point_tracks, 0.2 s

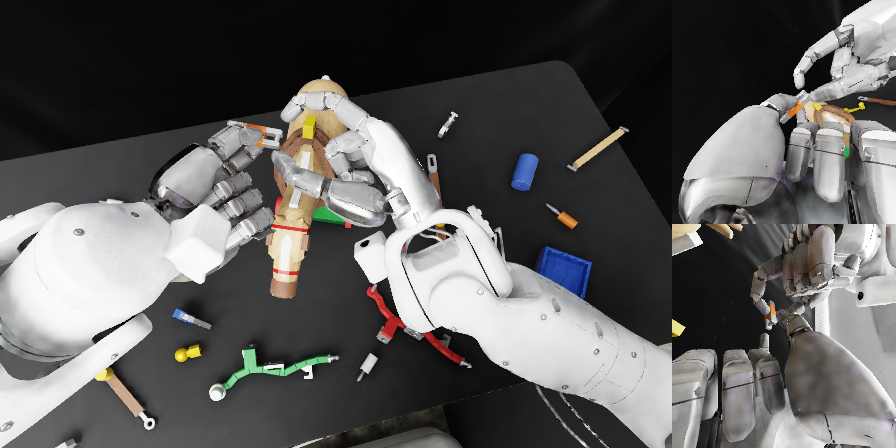R -51 -85 434, -98 -20 7, -21 95 -22, 31, tips -41 -81 194, -38 -120 195, -18 -80 94, 2 -81 88, 23 -81 82. L -80 -89 439, 66 -72 22, 1 30 95, 6, tips -35 92 189, -36 106 190, -17 77 97, 3 78 91, 24 78 85. Camera 727, 0 -34 -94
0: (404.0, 161.1, 0.425)
1: (290.9, 115.6, 0.440)
2: (278.9, 162.5, 0.428)
3: (-0.041, -0.081, 0.194)
4: (-0.038, -0.120, 0.195)
5: (-0.018, -0.080, 0.094)
6: (0.002, -0.081, 0.088)
7: (0.023, -0.081, 0.082)
10: (168.5, 221.5, 0.412)
11: (259.2, 142.1, 0.451)
12: (254.4, 129.1, 0.426)
13: (-0.035, 0.092, 0.189)
14: (-0.036, 0.106, 0.190)
15: (-0.017, 0.077, 0.097)
16: (0.003, 0.078, 0.091)
17: (0.024, 0.078, 0.085)

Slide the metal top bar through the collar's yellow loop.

0: (400.0, 161.3, 0.426)
1: (286.9, 116.3, 0.440)
2: (275.1, 162.2, 0.429)
10: (168.7, 221.6, 0.412)
11: (258.7, 140.6, 0.448)
12: (255.0, 130.7, 0.429)
